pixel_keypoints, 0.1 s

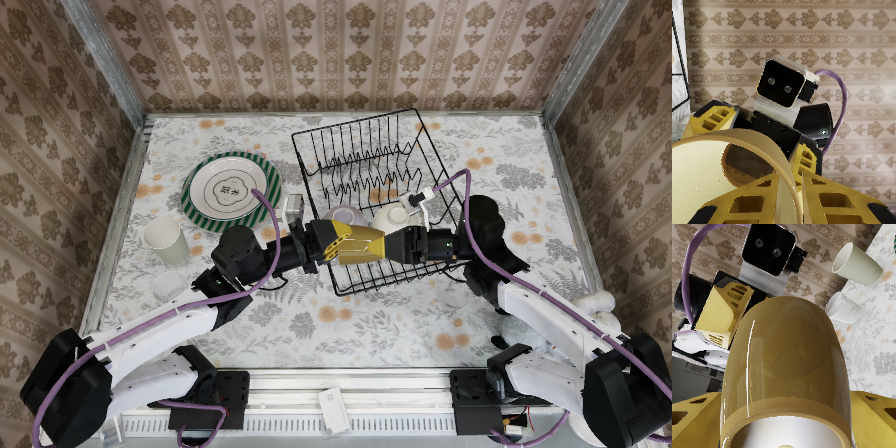R 68 40 809, -100 3 9, 9 4 100, 62. L 16 16 787, 94 -33 11, -8 -50 -86, 6. Camera 992, 0 -49 -87

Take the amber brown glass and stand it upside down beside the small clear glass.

R606532502538536487538535518 L443550501508512504509521497
